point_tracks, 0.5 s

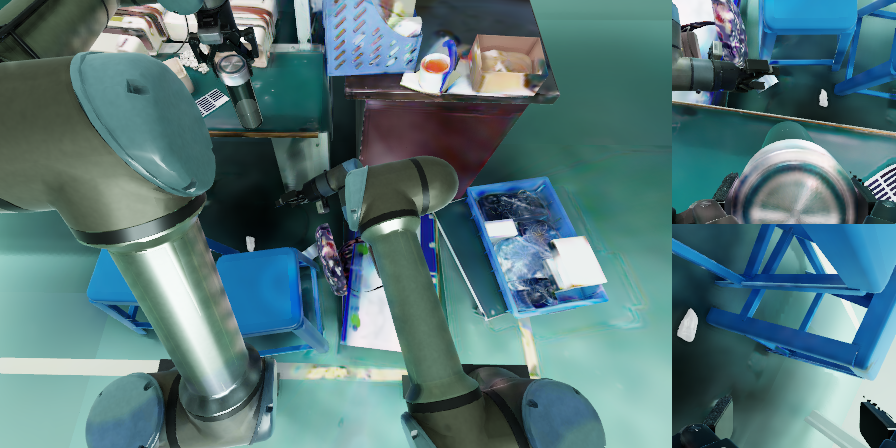R -189 -72 1169, -82 33 46, -47 7 -88, 87. L -247 -369 783, 1 42 91, -99 12 -4, 76. Camera 1531, -1 -41 -91
0: (310.1, 191.9, 1.114)
1: (292.7, 204.1, 1.217)
2: (274.7, 204.5, 1.122)
10: (217.3, 24.0, 0.674)
11: (214.6, 74.3, 0.782)
12: (254.1, 70.5, 0.785)

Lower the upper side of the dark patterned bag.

0: (310.1, 191.9, 1.114)
1: (292.7, 204.0, 1.217)
2: (274.7, 204.4, 1.122)
10: (215.8, 19.5, 0.666)
11: (221.7, 69.9, 0.774)
12: (244.8, 67.7, 0.777)
